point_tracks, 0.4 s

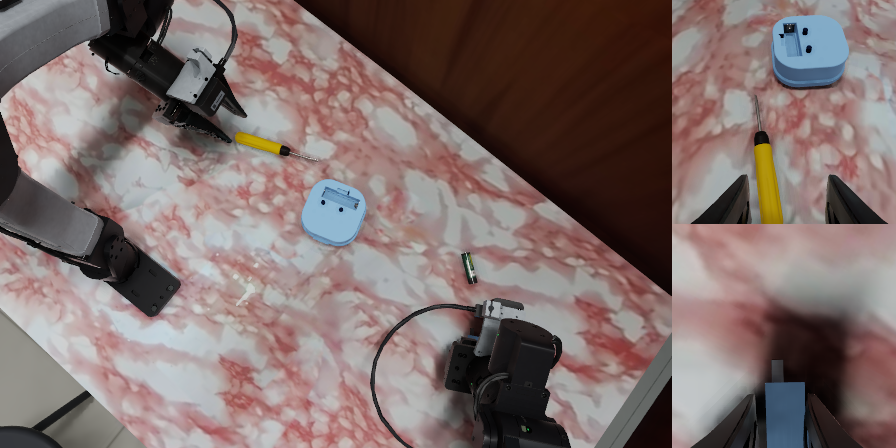R 206 184 722, 6 -17 98, 98 19 -3, 26. L -150 -144 684, 69 47 54, -46 87 -17, 40. Camera 757, 0 -17 -99
0: (493.6, 386.4, 0.604)
1: (457.8, 343.6, 0.723)
2: (488.1, 349.6, 0.721)
10: (154.8, 68.4, 0.619)
11: (219.8, 141.0, 0.679)
12: (241.0, 105.6, 0.689)

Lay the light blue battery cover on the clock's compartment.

0: (495.3, 384.8, 0.605)
1: (462.5, 343.6, 0.724)
2: (485.6, 348.1, 0.723)
10: (154.8, 68.4, 0.619)
11: (219.7, 141.1, 0.679)
12: (241.0, 105.5, 0.689)
